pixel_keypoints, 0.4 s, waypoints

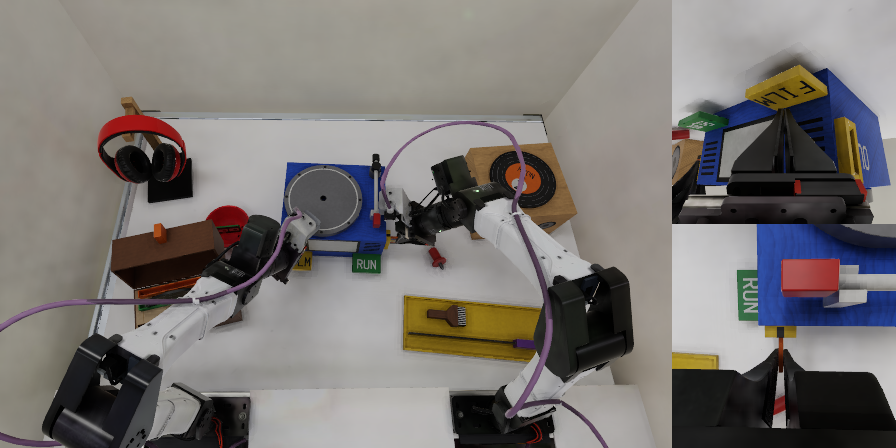R 139 32 860, -70 27 66, 4 -91 41, 4. L -92 75 865, 46 -18 87, -74 -61 26, 0. Camera 887, 2 -41 -91

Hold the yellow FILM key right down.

R615501501568527501567517498 L425575502456547502462555502
